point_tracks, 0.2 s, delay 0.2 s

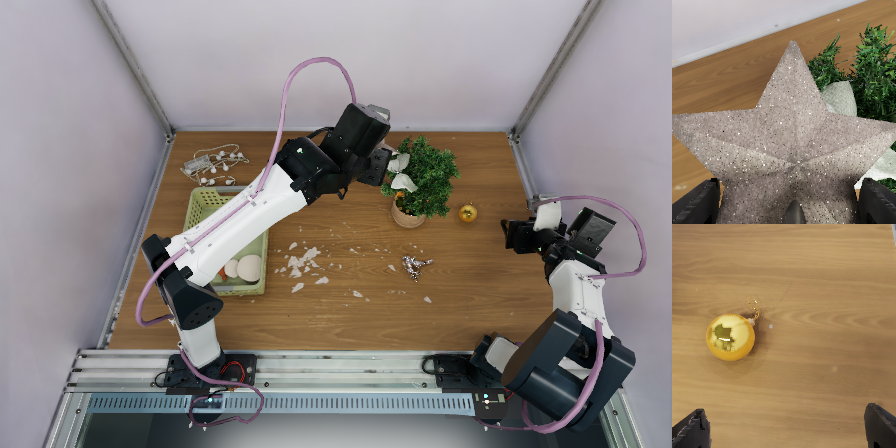R 436 -1 828, -7 -40 91, 100 -7 5, 64. L 65 -139 697, 35 -31 88, 90 36 -23, 58. Camera 849, 0 -51 -86
0: (551.2, 246.3, 0.718)
1: (501.9, 224.7, 0.826)
2: (535.9, 222.1, 0.830)
10: (349.9, 164.1, 0.591)
11: (386.7, 160.8, 0.688)
12: (350.7, 148.5, 0.706)

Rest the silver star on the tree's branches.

0: (551.3, 246.4, 0.718)
1: (501.7, 224.7, 0.825)
2: (536.0, 222.0, 0.830)
10: (380.8, 155.4, 0.589)
11: (423.3, 155.4, 0.671)
12: (392.3, 138.8, 0.695)
